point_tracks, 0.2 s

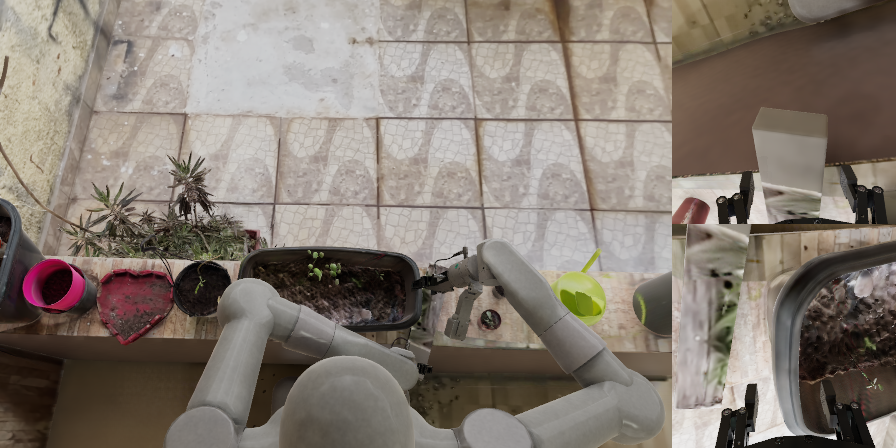R 224 163 1238, -38 33 86, -92 -17 -34, 50. L 196 364 1287, 26 21 94, -93 -21 30, 71. Camera 1398, 1 -37 -93
0: (453.6, 277.6, 1.135)
1: (437.5, 290.7, 1.250)
2: (413.4, 287.2, 1.226)
10: (405.4, 366.4, 1.174)
11: (394.4, 358.6, 1.301)
12: (428.4, 368.9, 1.273)

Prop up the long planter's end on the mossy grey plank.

0: (453.3, 277.6, 1.136)
1: (437.1, 290.6, 1.251)
2: (413.3, 287.2, 1.228)
10: (405.4, 366.4, 1.174)
11: (394.5, 358.6, 1.301)
12: (428.4, 368.9, 1.273)
